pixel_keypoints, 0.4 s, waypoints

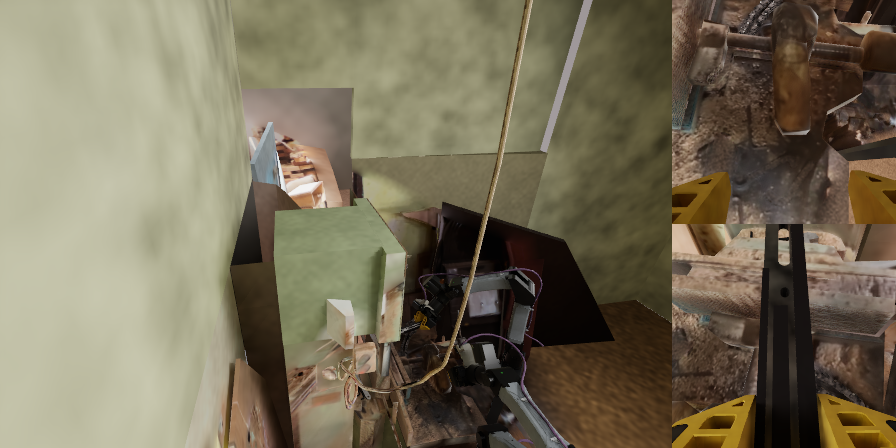R 368 443 1357, -66 75 0, -36 -31 88, 26. L 452 536 1120, -15 35 92, 96 -18 22, 57. Camera 1201, 0 -90 -44

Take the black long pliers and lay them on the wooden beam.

R592607520571627562571624545 L645733500631721503612734489
